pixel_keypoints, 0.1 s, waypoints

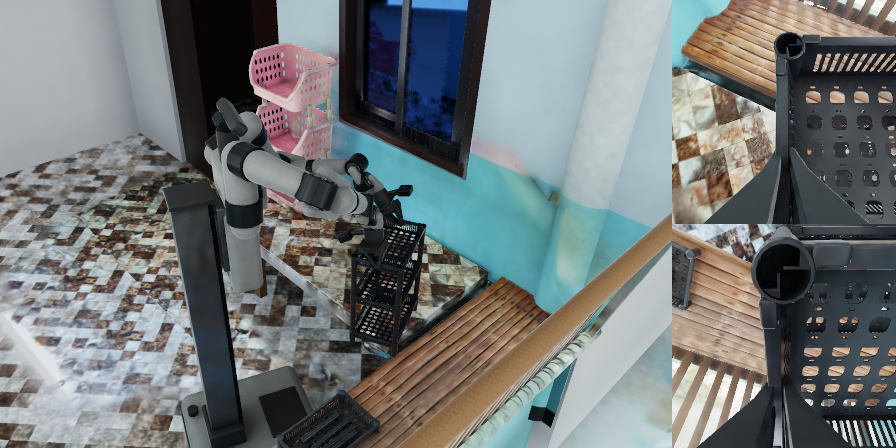R 123 119 1761, 13 85 51, 38 -52 76, 5. L 213 -4 1952, 60 77 22, -38 51 -77, 5. Camera 1482, 0 -83 -56

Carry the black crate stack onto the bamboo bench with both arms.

R537516491539569493541565489 L545462490566506492567503489
